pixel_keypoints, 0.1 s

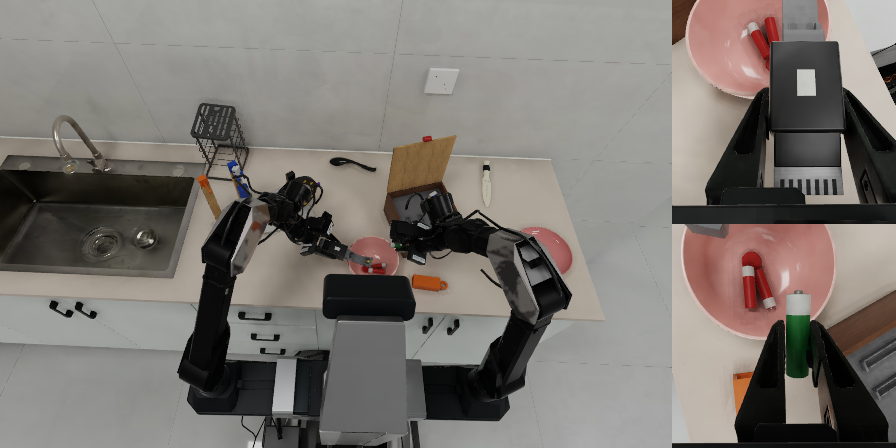R 173 59 1013, -52 17 84, 21 -92 32, 13. L -8 69 1034, 78 50 38, -34 84 -42, 37. Camera 1051, 2 -53 -85

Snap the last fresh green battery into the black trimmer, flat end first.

R594527487559539488560528484 L461505500496543508499533493
